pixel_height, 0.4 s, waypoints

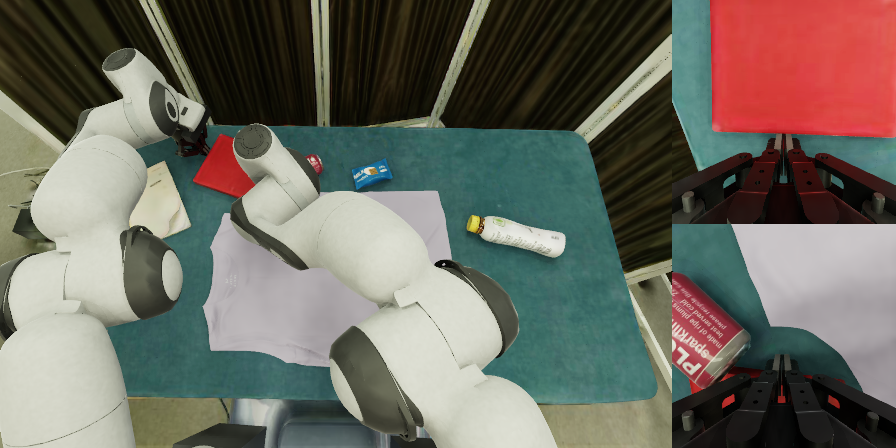R -137 847 441, 1 98 22, -35 21 -91, 1. L -356 847 564, 16 99 4, -33 9 -94, 1. Camera 868, 1 93 38, 100 -1 0

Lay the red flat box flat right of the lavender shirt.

R268174085505498508499 L209141077497500496499
